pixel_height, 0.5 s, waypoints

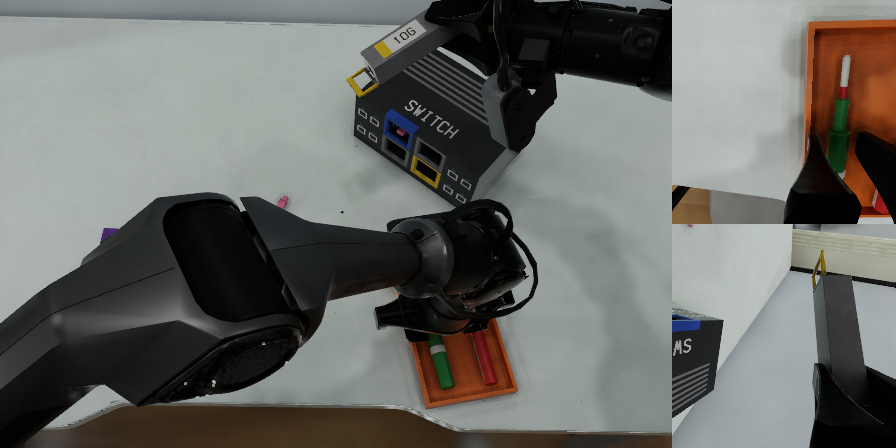R 108 442 462, -81 32 50, -35 -94 3, 24. L 117 684 242, -2 100 8, 98 1 18, 34. Camera 707, 1 88 48, 100 -1 0

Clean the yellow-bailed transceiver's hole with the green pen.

R442025266500500500476 L432324018500499500501
